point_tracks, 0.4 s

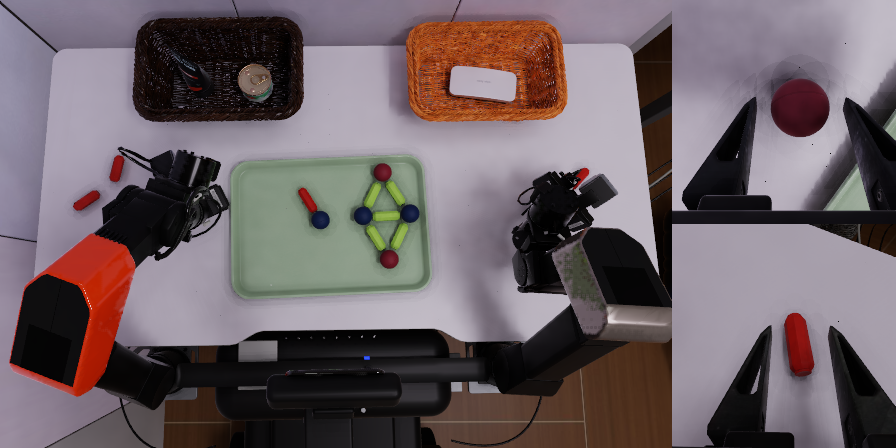R 461 -79 846, 73 -55 41, 62 79 -4, 35. L -257 -34 861, -12 -12 99, 90 -43 6, 54. Camera 874, 0 -15 -99
0: (547.8, 216.5, 0.798)
1: (572.8, 170.0, 0.847)
2: (591.6, 193.1, 0.845)
10: (188.2, 212.2, 0.743)
11: (218.8, 198.0, 0.863)
12: (183.1, 214.7, 0.859)

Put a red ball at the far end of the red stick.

0: (547.6, 216.4, 0.798)
1: (572.6, 169.7, 0.847)
2: (591.8, 193.3, 0.845)
10: (189.7, 211.9, 0.749)
11: (219.5, 199.0, 0.870)
12: (183.8, 215.5, 0.864)
